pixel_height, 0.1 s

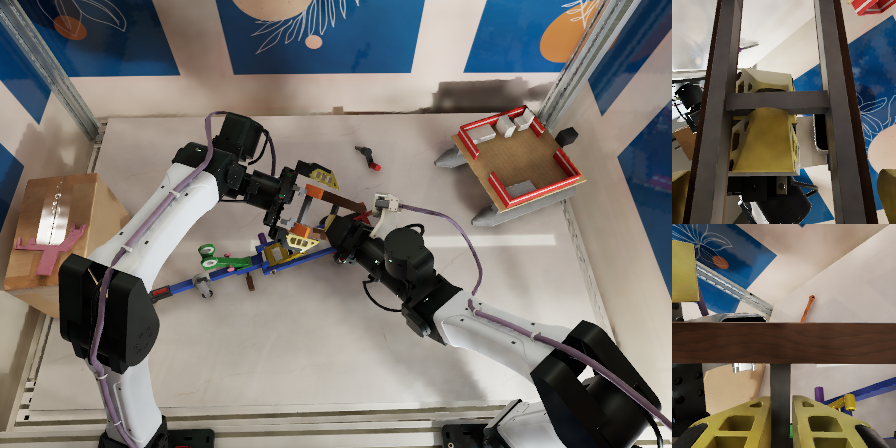R -2 711 391, -66 20 72, 53 81 27, 9. L -20 672 387, 92 36 -18, 35 -50 79, 91. Camera 905, 0 88 48, 100 0 0

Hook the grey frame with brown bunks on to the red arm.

R333219200502500502491 L316211235501500500501
